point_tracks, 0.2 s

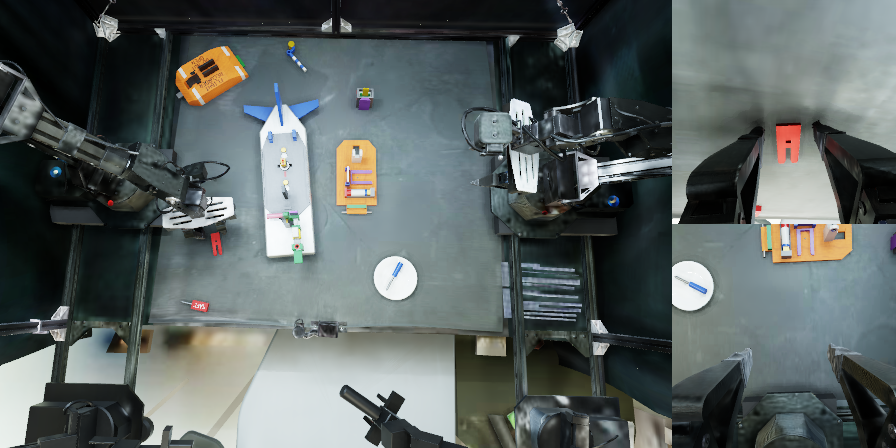R 254 -108 740, -48 16 86, 2 -98 19, 60. L -287 22 959, 4 36 93, 98 -19 4, 38. Camera 963, 0 -18 -98
0: (536.4, 142.8, 0.636)
1: (477.3, 185.8, 0.732)
2: (475.4, 143.6, 0.747)
10: (195.2, 213.5, 0.848)
11: (225.7, 230.8, 0.960)
12: (201.3, 235.6, 0.958)

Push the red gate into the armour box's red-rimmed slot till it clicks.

0: (536.4, 142.8, 0.636)
1: (477.4, 185.8, 0.732)
2: (475.5, 143.6, 0.747)
10: (195.5, 213.5, 0.850)
11: (226.0, 230.8, 0.962)
12: (201.2, 235.6, 0.960)
